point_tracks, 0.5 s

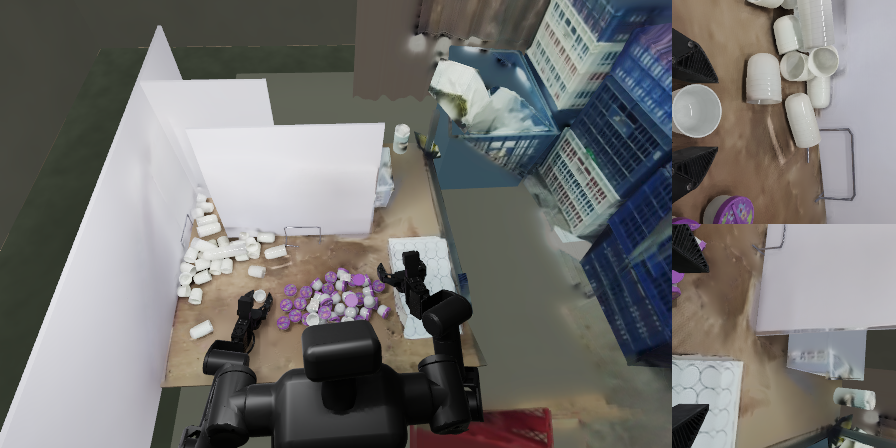R 211 126 1329, -15 -38 91, 98 -16 10, 108. L -285 269 1466, 13 -47 87, 99 15 -7, 60. Camera 1417, 0 -53 -85
0: (408.4, 278.3, 1.220)
1: (379.1, 263.6, 1.323)
2: (415.0, 257.5, 1.336)
10: (251.0, 316.1, 1.361)
11: (271.3, 296.3, 1.463)
12: (250.9, 293.0, 1.468)

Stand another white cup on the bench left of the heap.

10: (251.1, 311.9, 1.305)
11: (272.7, 292.2, 1.408)
12: (251.5, 288.2, 1.413)
